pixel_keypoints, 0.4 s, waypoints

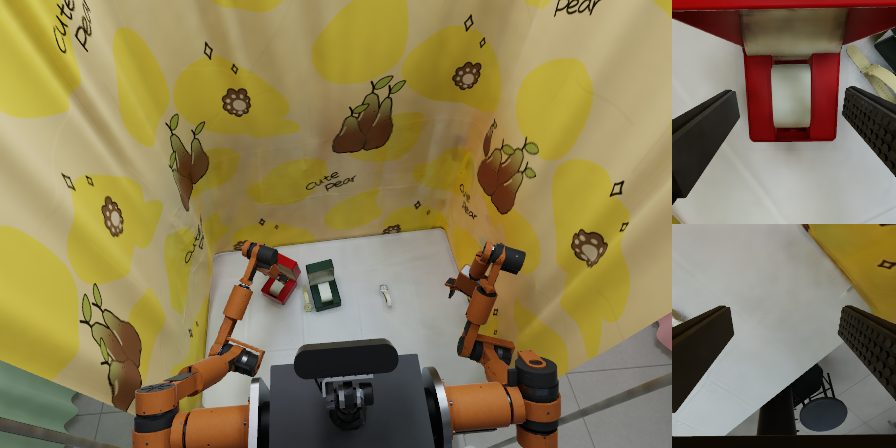R 410 260 1332, 4 58 81, 75 51 -41, 73. L -228 203 1544, 12 39 91, 88 38 -28, 73. Camera 1481, -3 -57 -82

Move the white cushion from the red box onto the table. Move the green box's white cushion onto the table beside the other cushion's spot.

R633592500 L434574517452594516432579516
